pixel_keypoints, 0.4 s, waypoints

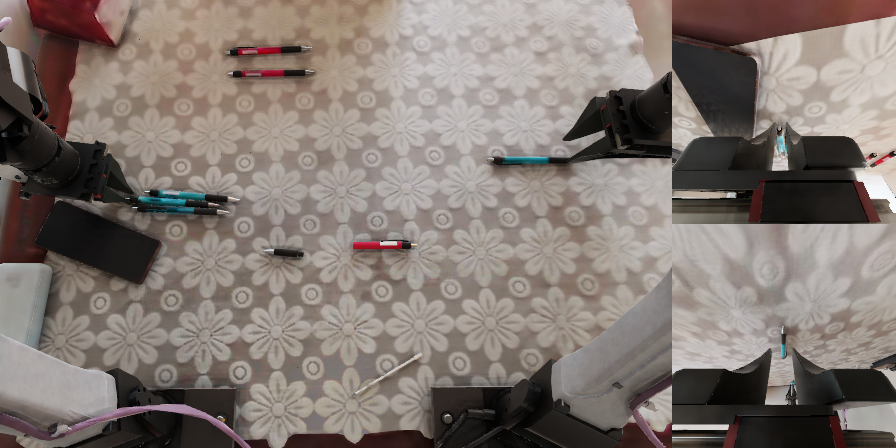R 351 -111 625, -13 32 94, 0 95 -32, 33. L -317 -42 631, -4 28 96, 11 -95 28, 15. Camera 609, 0 -28 -96

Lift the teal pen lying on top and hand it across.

R812305478739350484746404484 L241406500288439501282476499
